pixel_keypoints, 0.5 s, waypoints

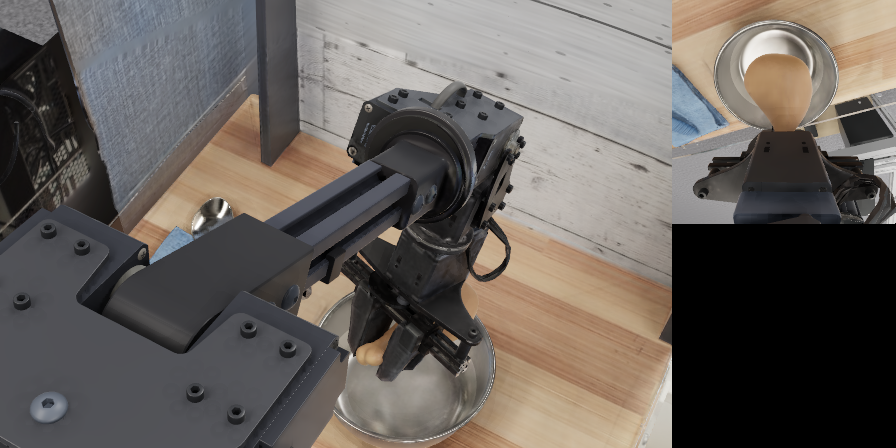R 28 73 577, -25 76 60, 66 59 -47, 16. Camera 599, 0 -61 -79

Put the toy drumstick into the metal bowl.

R598505548527706536549738550
